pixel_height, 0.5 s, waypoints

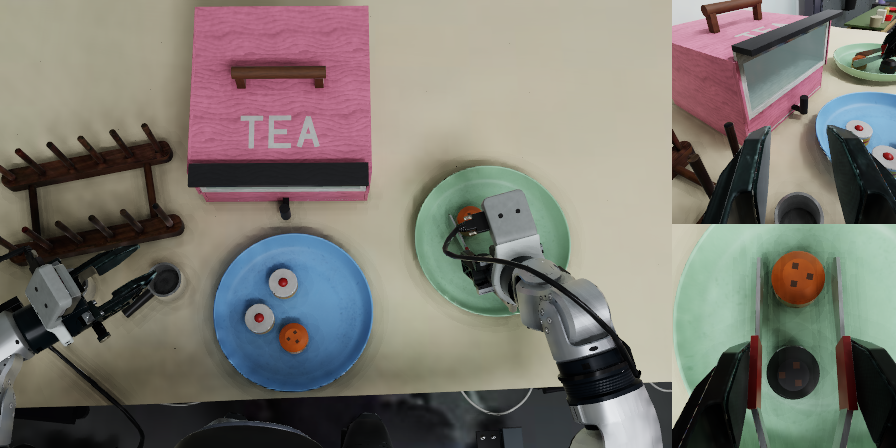R 181 881 215, -13 86 50, 97 0 25, 50. L -215 801 180, 81 18 56, 57 1 -82, 30. Camera 930, 0 96 27, 100 0 0

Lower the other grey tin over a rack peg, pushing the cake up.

R486252040499499499487 L138264130500500500499
